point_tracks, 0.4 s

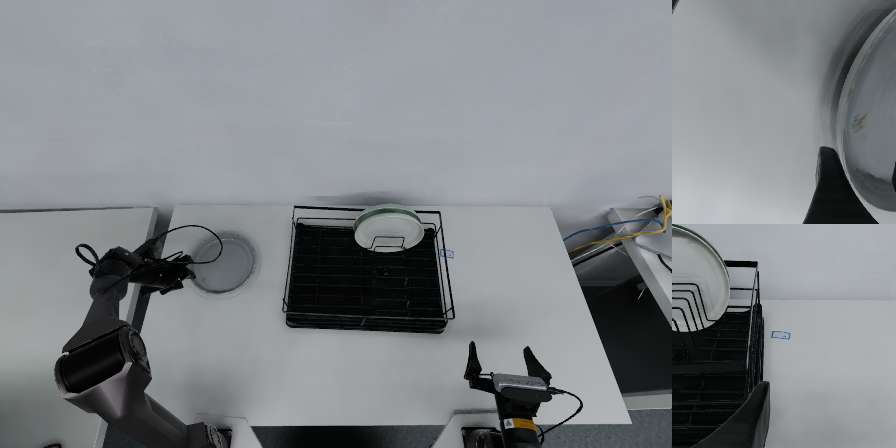R 343 265 713, 11 -70 71, 99 6 -9, 102. L -394 143 891, 23 27 94, 80 -60 -2, 34. Camera 909, 2 -50 -87
0: (515.1, 413.5, 0.628)
1: (470.0, 348.1, 0.719)
2: (530.8, 353.9, 0.708)
10: (151.5, 272.6, 0.779)
11: (193.4, 272.7, 0.890)
12: (177.0, 285.2, 0.891)

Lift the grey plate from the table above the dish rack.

0: (515.2, 413.5, 0.628)
1: (470.0, 348.1, 0.719)
2: (530.9, 353.9, 0.708)
10: (156.5, 271.9, 0.809)
11: (197.1, 273.8, 0.918)
12: (183.7, 285.3, 0.919)
